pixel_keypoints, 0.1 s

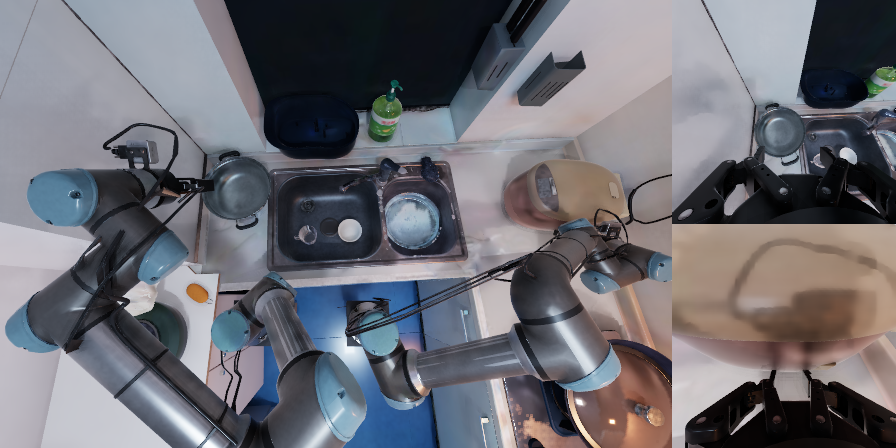R 891 37 964, 1 -27 96, 100 4 1, 45. L -360 -102 624, 0 -22 98, 100 1 0, 88. Camera 990, 0 -27 -96

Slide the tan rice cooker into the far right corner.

R758518504717503502735503504 L327445500381440500337440500
